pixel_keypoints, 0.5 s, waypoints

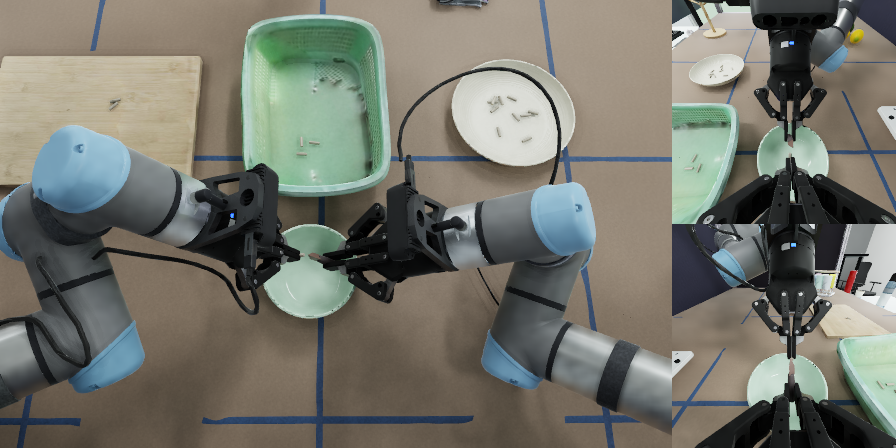R -3 51 746, -82 19 53, 1 -94 35, 11. L -62 40 725, 56 30 77, -1 94 -35, 4. Camera 796, 1 -35 -94

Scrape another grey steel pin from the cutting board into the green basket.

R576533500498566503498545498 L396506499459556500460535498
